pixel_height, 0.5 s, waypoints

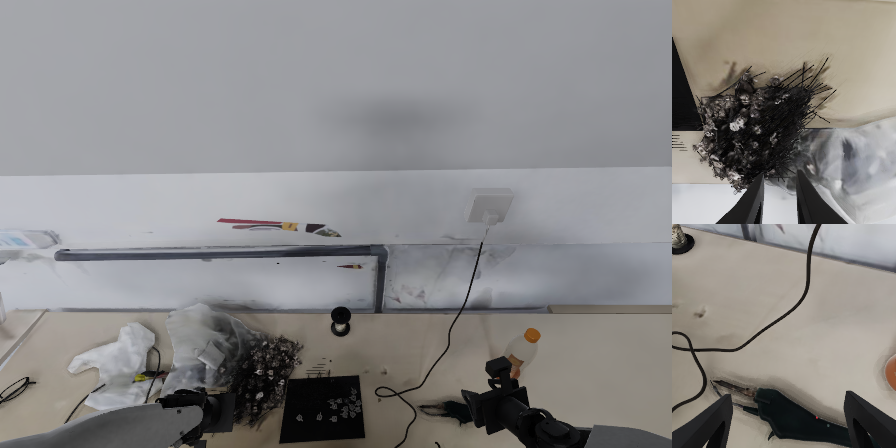R 317 773 316, -23 65 73, 95 0 30, 68. L -254 774 271, -3 94 35, -100 -1 -5, 20. Base. Camera 926, 0 66 75, 100 1 0

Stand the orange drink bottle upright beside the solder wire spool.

R509389158512503503509 L220412152500500500501 B500500500
